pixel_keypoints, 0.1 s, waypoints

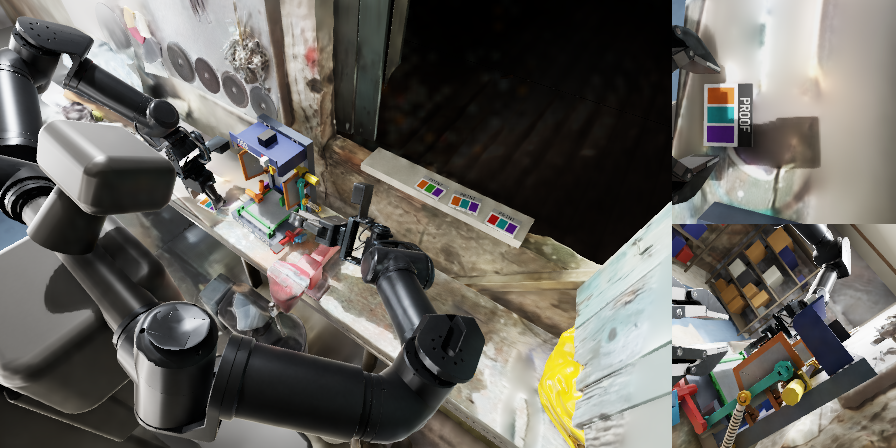R -90 -15 870, -85 -32 43, 48 -11 87, 28. L -393 -66 1099, 0 64 77, 85 40 -33, 83. Camera 824, 0 -64 -77

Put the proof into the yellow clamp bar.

R505515500456493496470489504 L362425502387479501360458504
